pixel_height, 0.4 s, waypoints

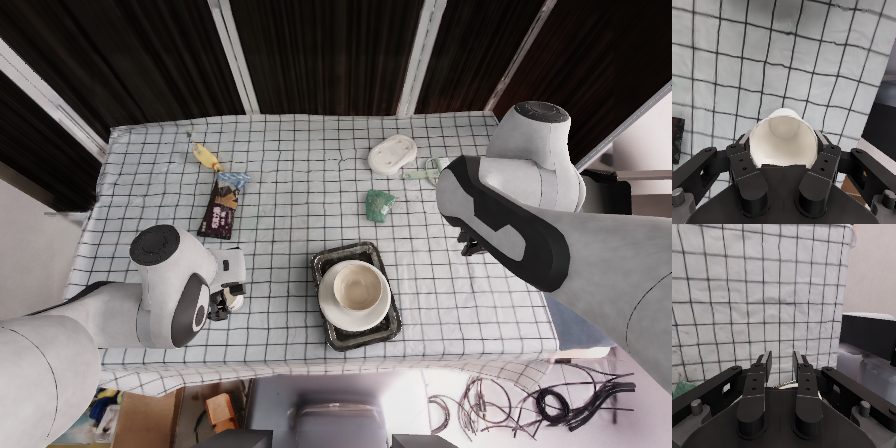R 277 671 258, 0 98 -21, 2 -21 -98, 28. L -260 772 172, 0 100 0, 20 0 -98, 68. Camera 854, 0 91 41, 100 0 0

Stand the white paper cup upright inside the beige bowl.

R466243184500500500501 L241284166500500500501
